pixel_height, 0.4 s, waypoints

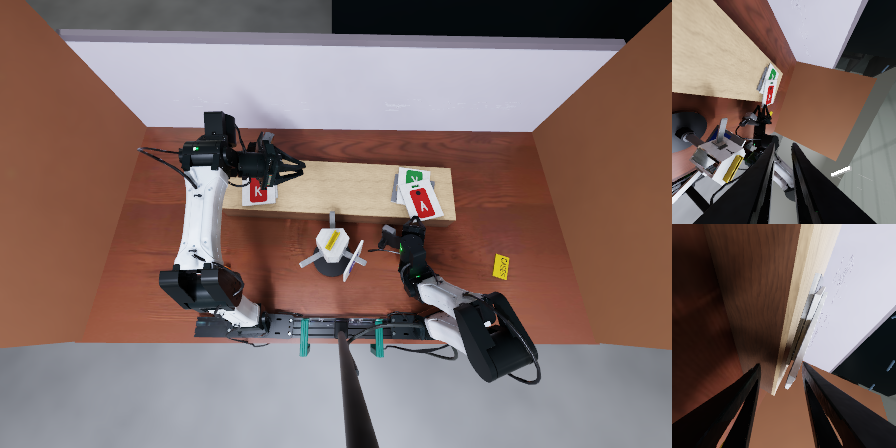R 271 809 293, 29 38 88, -13 -89 43, 44. L -86 561 351, 89 41 21, 34 -89 30, 16. Camera 896, 1 94 34, 100 -1 0

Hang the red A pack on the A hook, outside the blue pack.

R415220098504500502499 L298167335500500500499
